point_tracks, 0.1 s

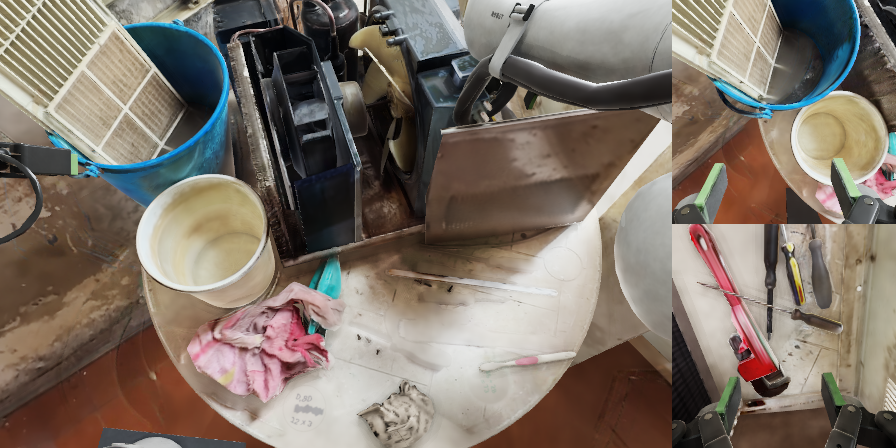R 299 -209 833, 6 42 91, 100 -9 -2, 74. L -344 -70 542, 9 -8 99, 100 5 -9, 91. Camera 844, -6 -42 -91
0: (526.5, 54.8, 0.724)
1: (478.8, 107.9, 0.834)
2: (532.4, 102.7, 0.832)
10: (-60.0, 156.1, 0.423)
11: (82.1, 164.8, 0.538)
12: (-8.8, 161.3, 0.547)

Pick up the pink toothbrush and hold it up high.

0: (525.7, 54.3, 0.723)
1: (478.3, 107.5, 0.833)
2: (531.7, 102.3, 0.831)
